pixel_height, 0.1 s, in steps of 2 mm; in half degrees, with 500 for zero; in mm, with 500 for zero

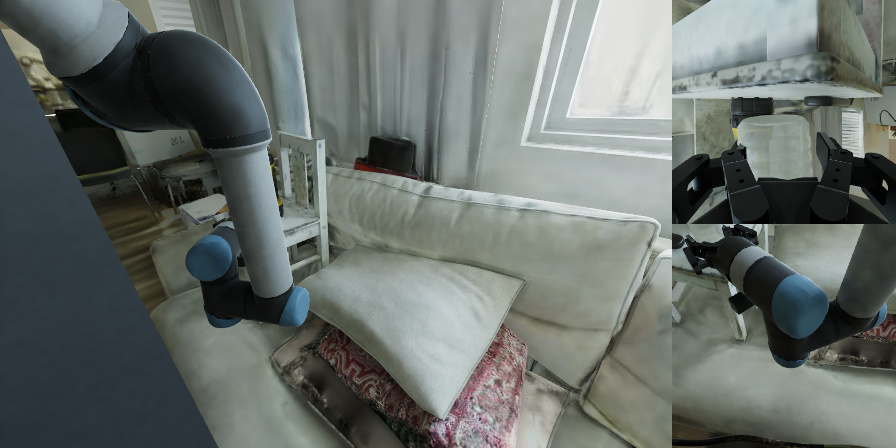R -274 319 701, -5 17 98, -100 -4 -5, 55. Camera 661, -3 45 89, 100 8 0

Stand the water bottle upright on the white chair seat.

R249224163499500501460
